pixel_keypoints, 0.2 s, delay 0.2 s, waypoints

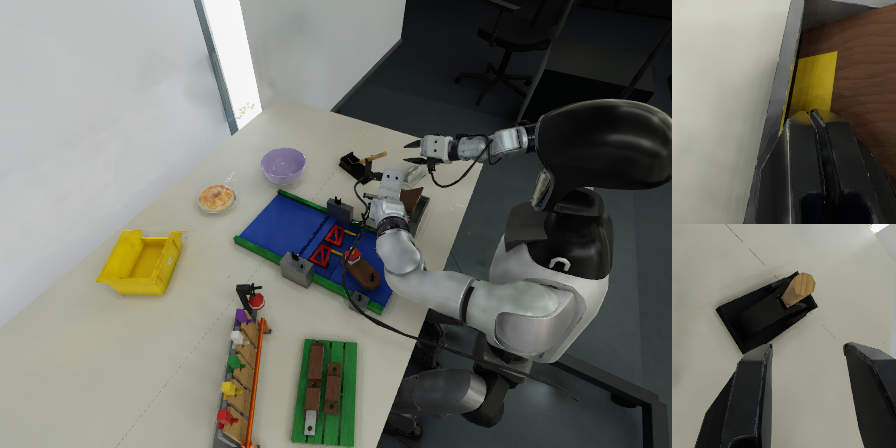R 186 -181 872, -82 -6 57, 4 -100 -4, 29. L 141 -55 894, 24 -16 96, 95 23 -20, 0. Camera 701, 0 -64 -77

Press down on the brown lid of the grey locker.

R636407493586428491585396473 L549475494558468495550466495
